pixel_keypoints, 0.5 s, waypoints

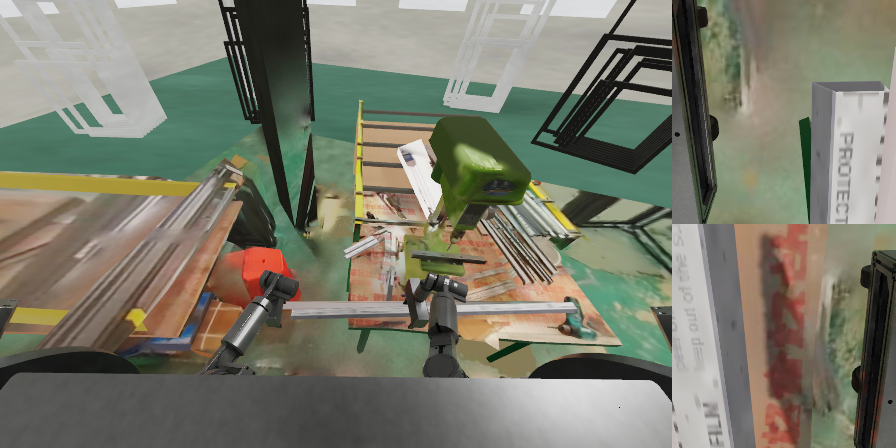R 311 388 981, -1 68 74, -1 74 -68, 96. L -235 384 978, -1 68 74, 1 -74 68, 96. Base. Camera 1094, 1 -68 -73

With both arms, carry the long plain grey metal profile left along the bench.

R579617501569613505576658496 L441616500448614500443655500 B522511501
